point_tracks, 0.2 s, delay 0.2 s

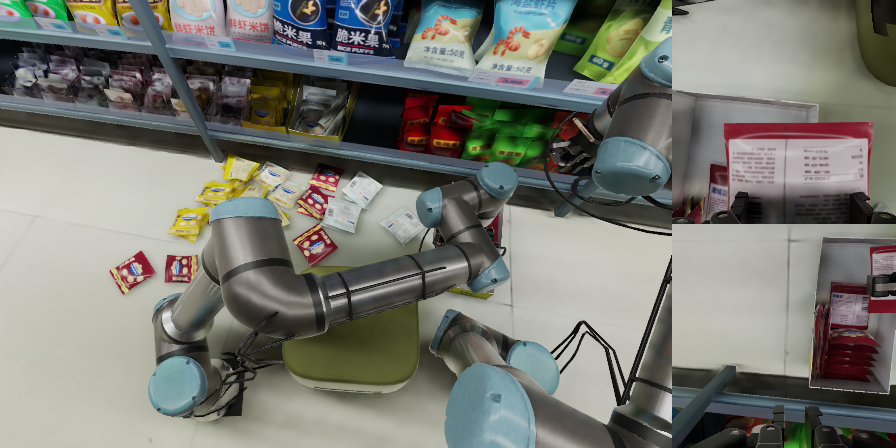R 489 -122 697, 20 24 95, -97 -10 24, 18. L 326 65 920, 2 49 87, -99 -11 9, 70. Camera 1003, -2 -46 -89
0: (601.5, 137.4, 0.583)
1: (580.2, 166.1, 0.693)
2: (559.7, 165.0, 0.701)
10: (468.1, 226.1, 0.816)
11: (437.5, 245.5, 0.924)
12: (470.8, 249.2, 0.916)

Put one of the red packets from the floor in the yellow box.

0: (601.3, 137.6, 0.583)
1: (580.3, 166.1, 0.693)
2: (559.5, 165.0, 0.702)
10: (478.6, 234.0, 0.807)
11: (450.0, 252.3, 0.915)
12: (476.2, 256.9, 0.907)
